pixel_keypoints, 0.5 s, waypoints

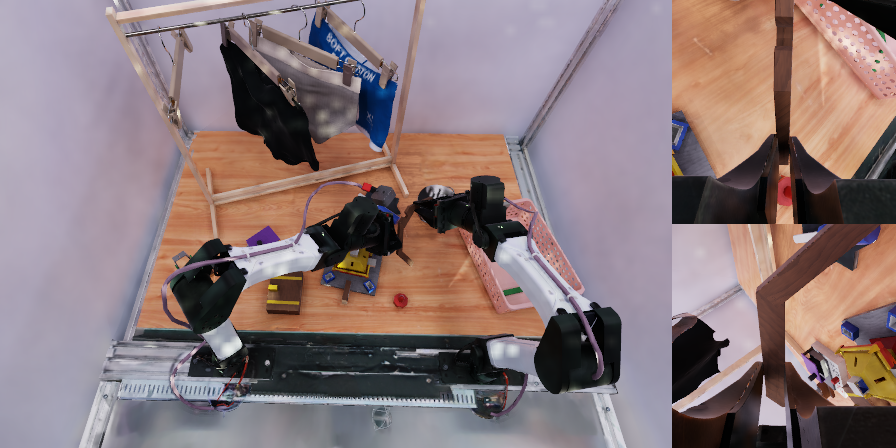R 212 -44 919, -41 -30 86, 10 92 37, 14. L 151 44 913, 76 -13 64, 65 22 -73, 8. Camera 956, -1 -51 -86

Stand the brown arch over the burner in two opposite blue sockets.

R617496500583461497583489503 L527538498565525500558522494
